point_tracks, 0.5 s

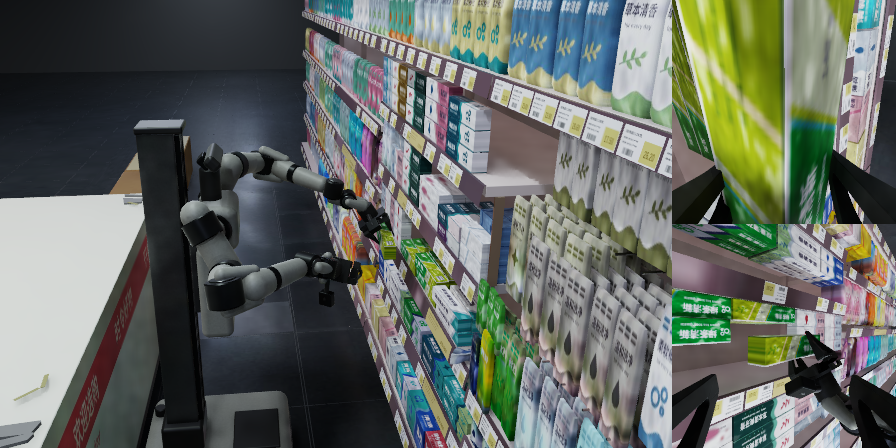R 34 139 1903, 47 13 87, -86 -17 49, 83. L 168 47 2182, 56 77 31, -83 54 16, 55. Camera 1429, 0 -94 -34
0: (328.3, 267.6, 1.798)
1: (362.7, 274.2, 1.878)
2: (332.8, 267.0, 1.928)
10: (366.2, 210.3, 2.145)
11: (376.1, 243.4, 2.187)
12: (394.5, 231.8, 2.176)

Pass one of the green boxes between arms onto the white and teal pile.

0: (328.4, 267.5, 1.799)
1: (362.7, 274.1, 1.879)
2: (332.7, 266.8, 1.929)
10: (359.0, 213.6, 2.080)
11: (370.1, 248.7, 2.107)
12: (385.6, 241.0, 2.075)
